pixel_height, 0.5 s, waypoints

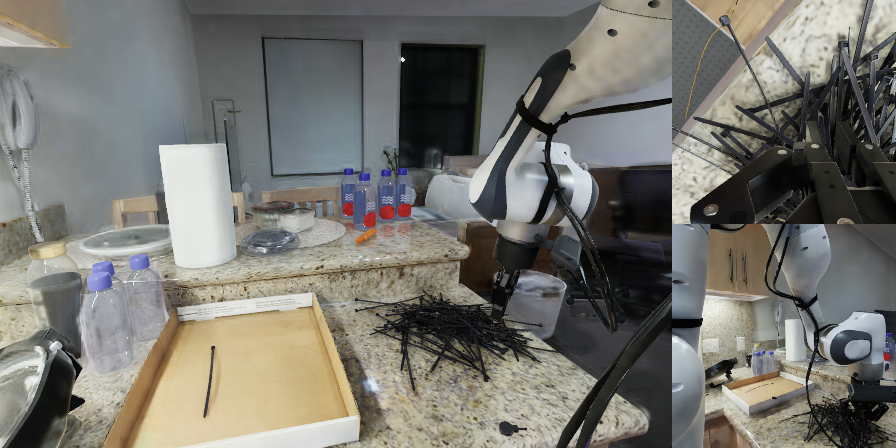R 332 360 660, -12 99 8, -59 -1 -81, 17. Camera 408, -1 24 97, 100 2 0

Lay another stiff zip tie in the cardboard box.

R498318031502499499499
